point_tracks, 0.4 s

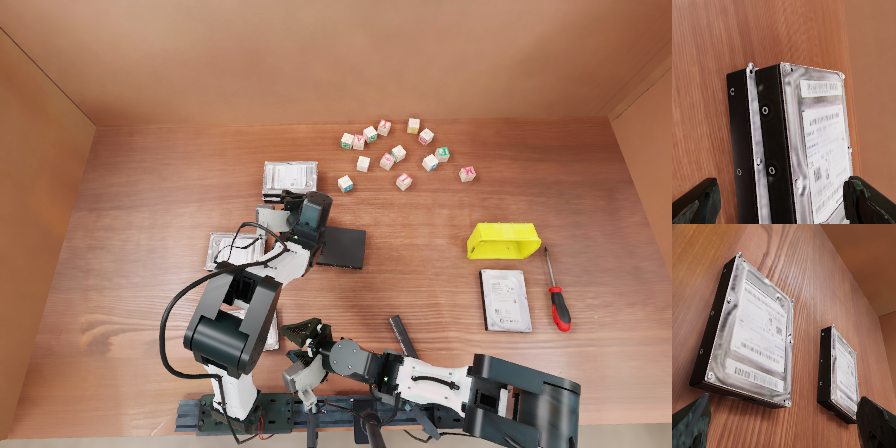R -97 248 747, -88 -10 46, -13 -88 -45, 71. L -125 -52 900, -40 -49 78, 12 -87 -48, 55. Camera 881, 0 -38 -92
0: (340.5, 358.8, 0.691)
1: (293.5, 358.5, 0.767)
2: (285.2, 326.4, 0.726)
10: (302.1, 226.8, 0.807)
11: (287.2, 189.7, 0.882)
12: (285.7, 216.3, 0.918)

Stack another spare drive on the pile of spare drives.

0: (336.5, 358.2, 0.690)
1: (289.3, 354.9, 0.766)
2: (281.6, 324.4, 0.722)
10: (283.9, 246.8, 0.767)
11: (277.1, 210.2, 0.859)
12: (277.8, 241.2, 0.890)
